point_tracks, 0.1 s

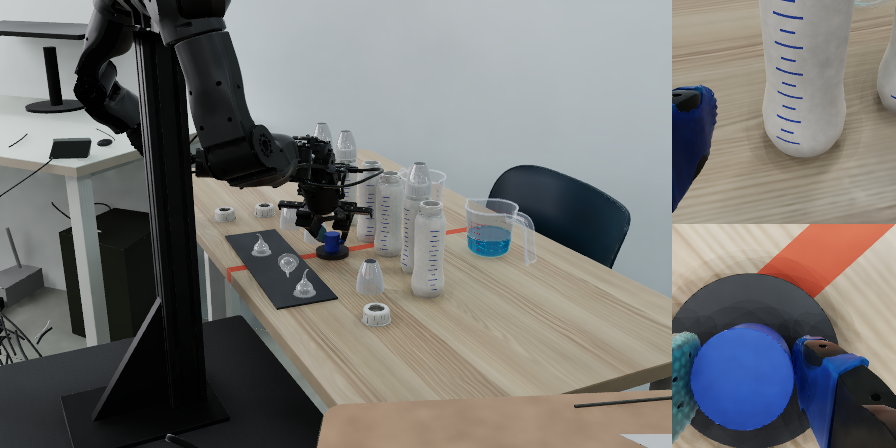R -6 24 1326, 17 64 75, 95 9 -30, 27. L -130 -118 1499, 98 2 19, 17 36 -92, 68. Camera 508, 0 -94 -34
0: (319.6, 192.2, 1.236)
1: (320.0, 236.5, 1.333)
2: (344.9, 238.9, 1.319)
10: (211.2, 163.5, 1.477)
11: (273.6, 171.8, 1.459)
12: (269.7, 159.2, 1.540)

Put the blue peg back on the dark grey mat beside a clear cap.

0: (319.8, 191.9, 1.236)
1: (314.6, 235.0, 1.337)
2: (351.0, 238.7, 1.317)
10: (209.5, 161.0, 1.457)
11: (271.2, 174.3, 1.449)
12: (269.4, 164.1, 1.511)
